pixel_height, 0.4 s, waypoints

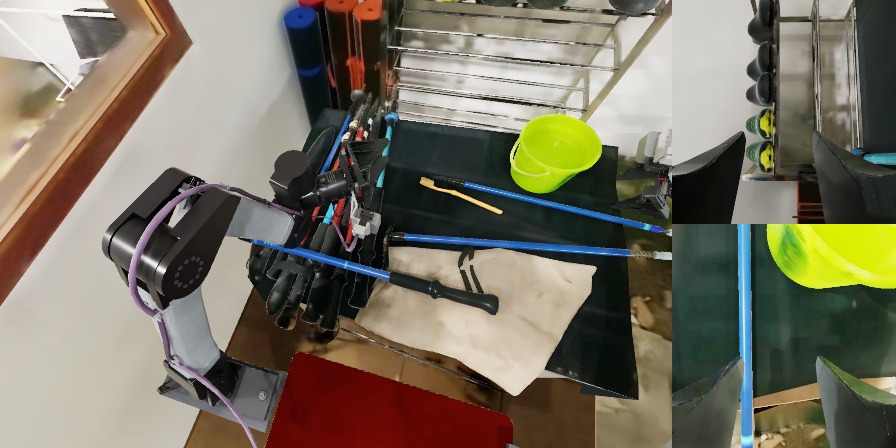R 464 570 315, -61 67 41, 35 -24 91, 54. L 29 501 390, 96 0 28, 0 100 1, 51. Camera 644, -12 89 44, 99 13 0

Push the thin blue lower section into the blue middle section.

R618198067496499502483 L384154143500500500499
